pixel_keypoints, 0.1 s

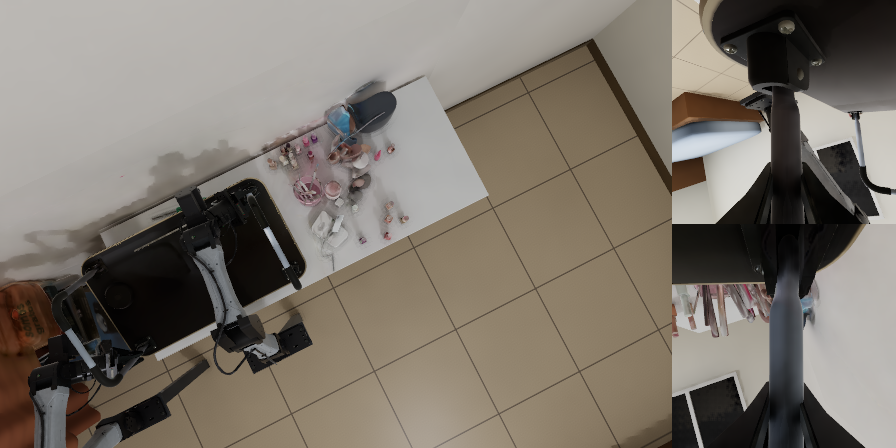R -225 -83 1223, 64 -52 56, -48 -85 -24, 16. L -560 376 1268, 78 -7 62, 5 -98 -19, 16. Camera 1466, 1 -9 -100

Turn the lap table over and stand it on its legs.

R382492455419454448414444447 L253711491299679492300688494
